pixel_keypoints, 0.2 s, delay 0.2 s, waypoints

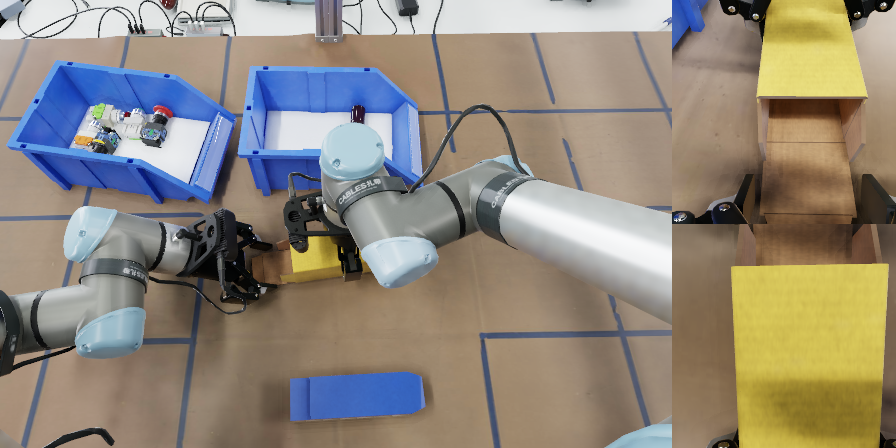R 16 54 808, 0 45 89, -15 -88 44, 68. L -117 78 808, 69 21 69, 16 89 -43, 75. Camera 771, 0 -44 -90

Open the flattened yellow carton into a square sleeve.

R511500500512572505506519495 L375545485437601485432522488
